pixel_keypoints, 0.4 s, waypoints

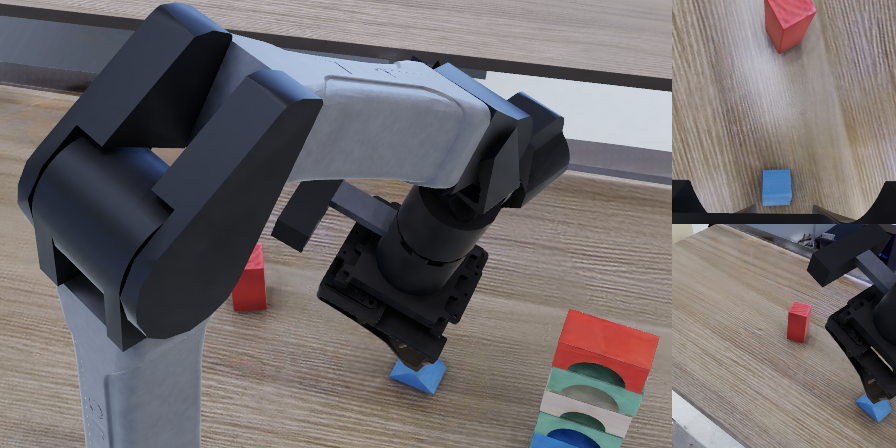R 74 90 865, -24 46 86, 44 -74 52, 49. Camera 764, 0 -65 -76

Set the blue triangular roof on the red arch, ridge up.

R645604534566754520601654528
